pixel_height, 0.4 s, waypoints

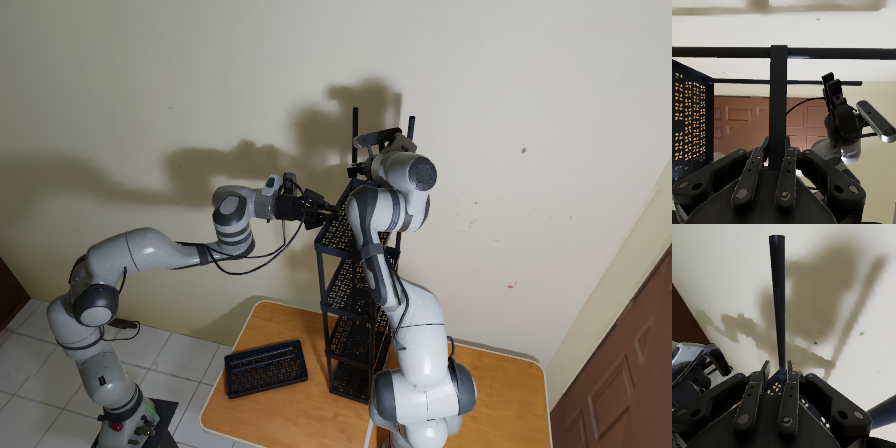R 64 674 1023, -31 46 83, 93 -1 36, 32. L -9 774 934, 98 0 -19, 0 -100 0, 28. Camera 1545, 0 66 75, 100 1 0

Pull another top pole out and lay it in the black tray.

R361166869500501501501 L335213771500500500472
